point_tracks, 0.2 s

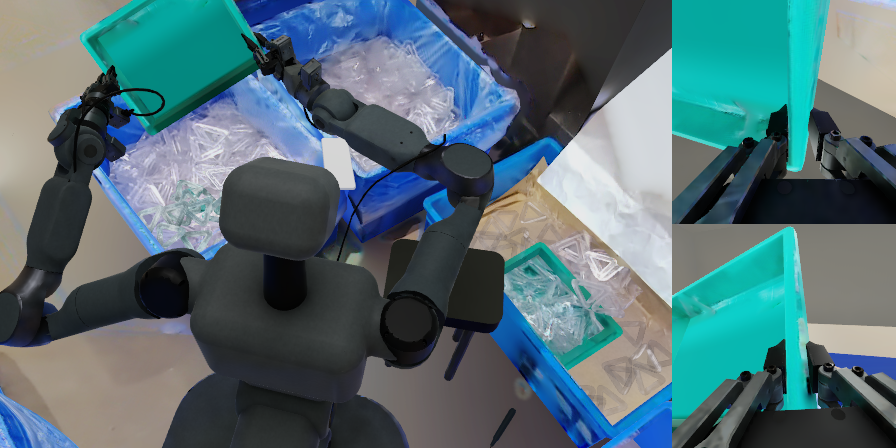R -210 -449 1468, -70 -66 27, 72 -62 32, 17. L -530 -360 1449, -5 -72 70, -86 38 33, 17. Camera 1720, 0 -54 -84
0: (281.5, 64.9, 1.436)
1: (241.5, 39.0, 1.462)
2: (253.4, 30.9, 1.474)
10: (98.7, 99.9, 1.365)
11: (104.0, 73.9, 1.455)
12: (115.6, 66.7, 1.443)

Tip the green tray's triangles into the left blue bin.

0: (293.8, 60.2, 1.449)
1: (256.3, 37.5, 1.489)
2: (262.5, 33.7, 1.498)
10: (110.7, 94.9, 1.357)
11: (118.3, 74.8, 1.455)
12: (124.8, 70.4, 1.450)
